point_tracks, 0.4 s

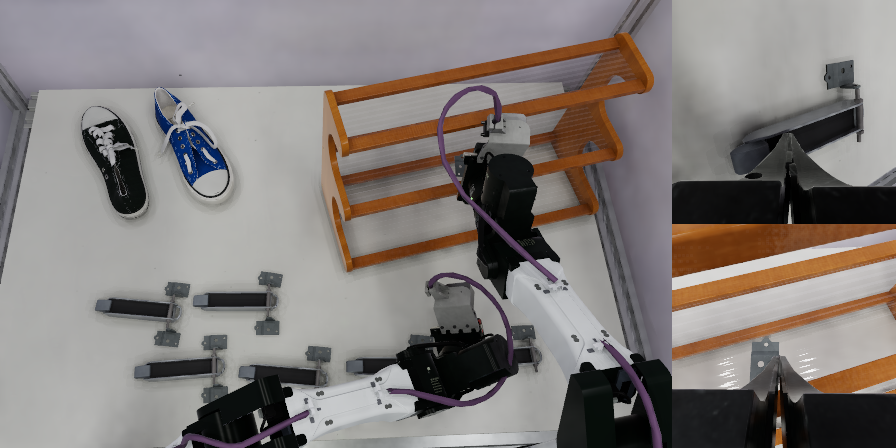R 226 -100 955, 2 -72 70, 100 5 2, 2. L 241 214 980, 45 -24 86, 86 -15 -49, 0. Camera 1003, 4 -42 -91
0: (485.7, 214.8, 0.872)
1: (467.5, 162.6, 0.955)
2: (481.2, 163.3, 0.955)
10: (461.0, 386.4, 0.876)
11: (485.7, 351.9, 0.975)
12: (473.9, 352.4, 0.985)

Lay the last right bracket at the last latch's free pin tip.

0: (492.1, 204.3, 0.832)
1: (474.0, 150.8, 0.916)
2: (486.7, 151.6, 0.916)
10: (459.0, 387.3, 0.881)
11: (482.4, 354.3, 0.981)
12: (470.7, 354.7, 0.990)
